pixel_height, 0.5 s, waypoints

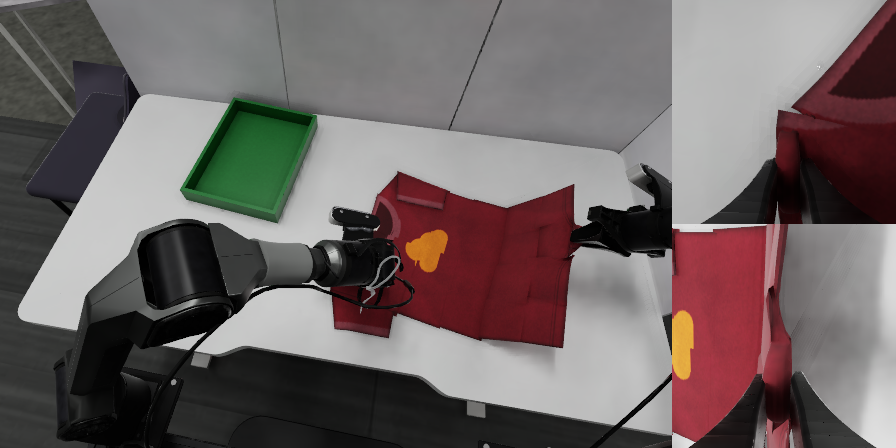R 414 568 284, -35 88 32, 87 43 -25, 12. L 2 678 281, -23 90 37, 96 27 -7, 12. Camera 708, 0 88 48, 100 0 0

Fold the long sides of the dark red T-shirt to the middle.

R599228186501501485488 L337264030500499500488
